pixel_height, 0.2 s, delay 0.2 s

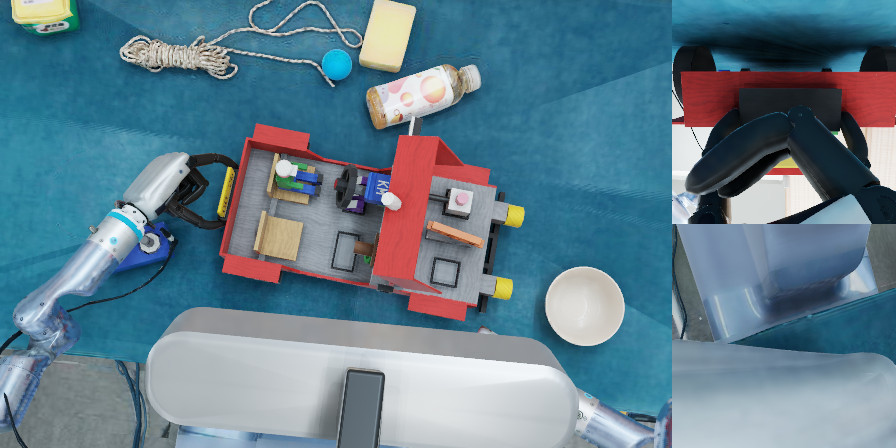R 196 1084 -32, -34 91 -26, -89 -21 41, 40, tips -33 97 115, -52 126 135, -53 87 95, -55 85 65, -70 83 53. L -169 1039 219, 95 26 -19, 20 0 98, 80, tips 28 86 132, 44 150 141, 38 76 82, 48 74 63, 62 70 51. Camera 1112, 0 99 17, 100 0 0

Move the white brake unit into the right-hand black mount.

R471367053500500500507t500500500i500499500 L224198072500500500455t500500500i500500500
